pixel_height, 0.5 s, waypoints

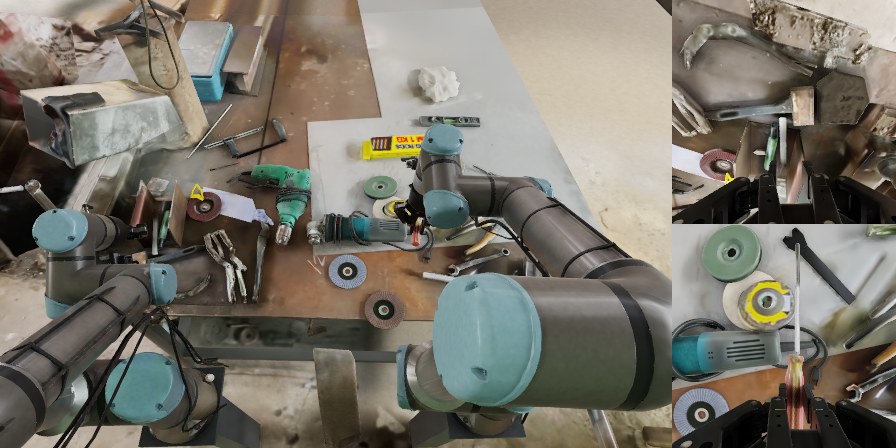R 195 849 548, 0 100 0, 99 0 -14, 20. L -517 833 523, -11 86 50, -98 0 -21, 30. Camera 969, -1 83 55, 100 1 0

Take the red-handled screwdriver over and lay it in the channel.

R407224126500460500480 L132235136500500500499
